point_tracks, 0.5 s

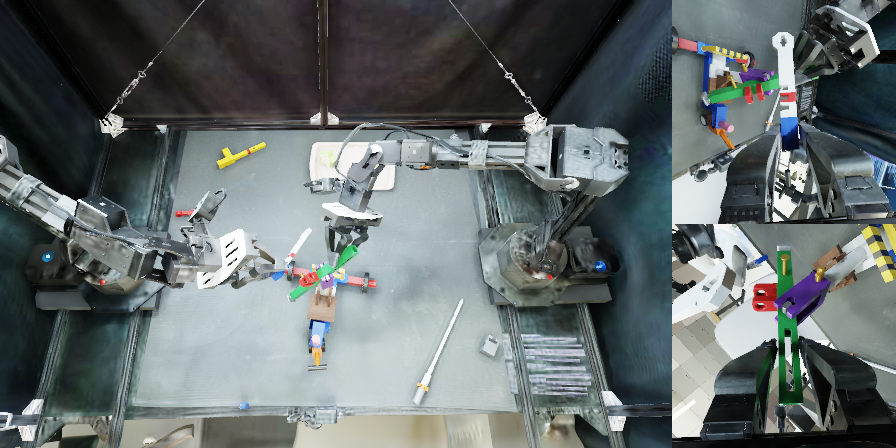R 3 72 800, -36 90 26, 61 1 80, 18. L -99 76 714, 74 9 66, 63 -43 -65, 16. Camera 974, 2 -41 -91
0: (360.8, 204.6, 0.769)
1: (331.3, 262.6, 0.785)
2: (343.3, 261.3, 0.815)
10: (211.2, 267.1, 0.634)
11: (283.5, 264.9, 0.702)
12: (271.9, 272.7, 0.726)

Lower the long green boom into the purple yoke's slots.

0: (360.1, 206.0, 0.774)
1: (334.0, 263.3, 0.798)
2: (340.4, 262.6, 0.814)
10: (211.1, 267.1, 0.634)
11: (280.8, 266.7, 0.707)
12: (274.4, 270.9, 0.720)
